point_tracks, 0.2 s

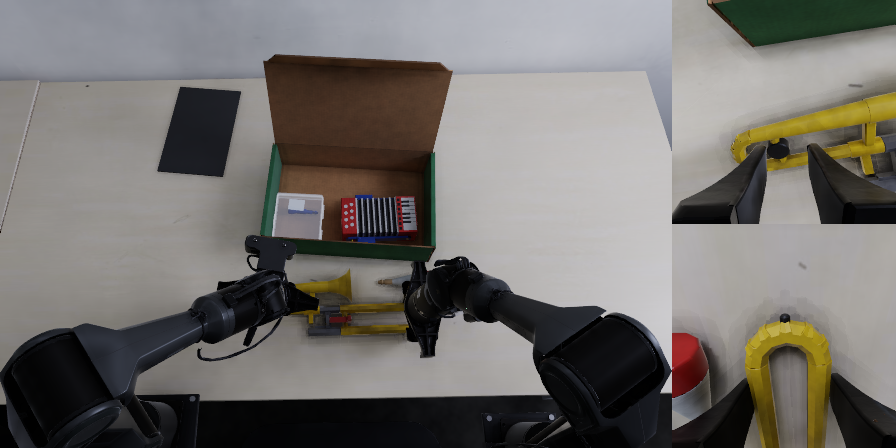R 138 170 900, -14 39 91, 3 92 -39, 55. L -113 124 866, -6 12 99, 98 18 4, 30. Camera 911, -1 -39 -92
0: (432.7, 300.7, 0.790)
1: (409.6, 296.8, 0.914)
2: (413.4, 337.6, 0.885)
10: (266.3, 295.9, 0.747)
11: (285.6, 296.7, 0.867)
12: (257.6, 291.7, 0.865)

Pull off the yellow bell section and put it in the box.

0: (432.6, 300.5, 0.790)
1: (410.6, 307.5, 0.906)
2: (412.3, 326.2, 0.893)
10: (262.4, 304.0, 0.743)
11: (284.8, 300.1, 0.864)
12: (255.7, 297.7, 0.862)
